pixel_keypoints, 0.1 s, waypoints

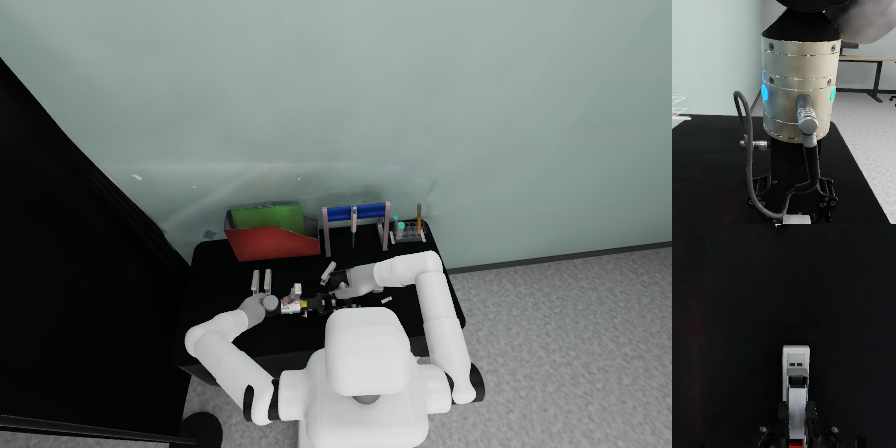R 58 346 1263, 16 60 78, 14 77 -62, 12. L -12 323 1219, 98 -1 21, 14 78 -61, 32. Camera 1247, -2 -62 -79

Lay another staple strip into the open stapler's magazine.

R510604500513615503514629497 L468621500498629496496607503
